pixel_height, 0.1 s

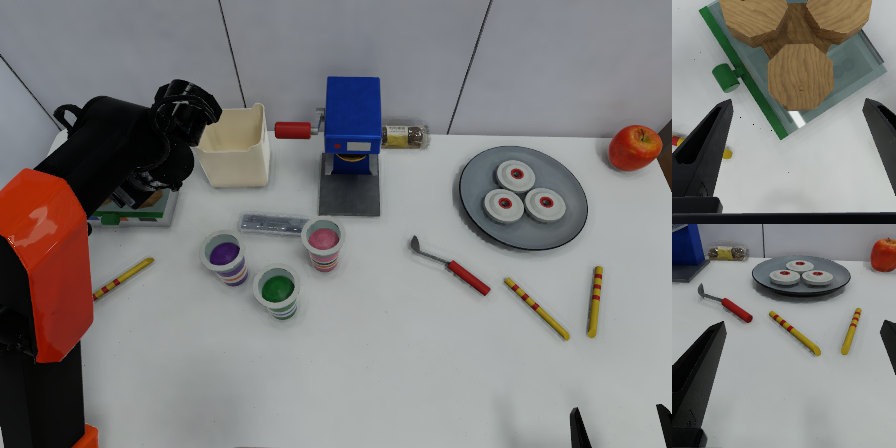R 323 527 54, -3 -4 100, 100 -2 3, 94. L -304 528 391, -56 72 40, 56 -3 83, 83. Camera 656, 0 86 50, 100 0 0

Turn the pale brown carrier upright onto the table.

L141178114497498500499
